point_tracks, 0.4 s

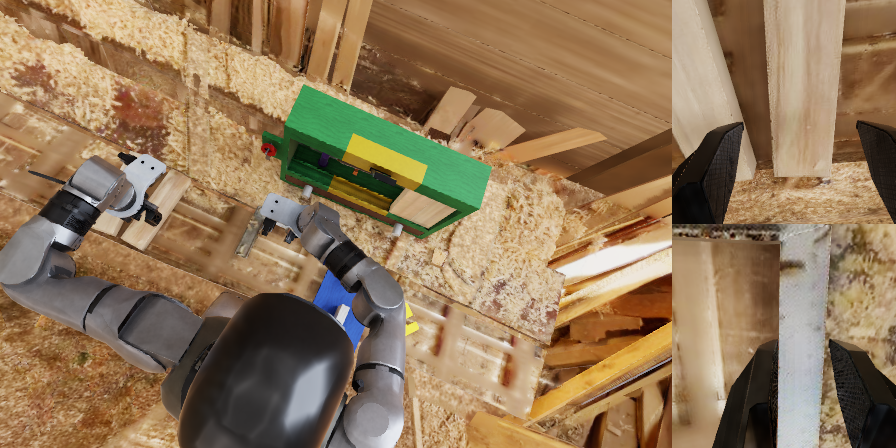R -94 2 853, -39 3 92, 39 -90 19, 26. L -373 -25 770, -14 20 97, 87 50 3, 62. Camera 857, 16 -23 -96
0: (310.5, 223.3, 0.742)
1: (287.8, 234.9, 0.848)
2: (296.6, 215.4, 0.857)
10: (120.4, 194.0, 0.654)
11: (162.8, 221.5, 0.771)
12: (125.4, 200.4, 0.769)

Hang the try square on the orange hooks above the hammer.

0: (311.8, 221.3, 0.703)
1: (291.6, 225.6, 0.813)
2: (295.5, 216.7, 0.816)
10: (120.5, 193.9, 0.654)
11: (163.0, 221.5, 0.771)
12: (125.3, 200.2, 0.769)
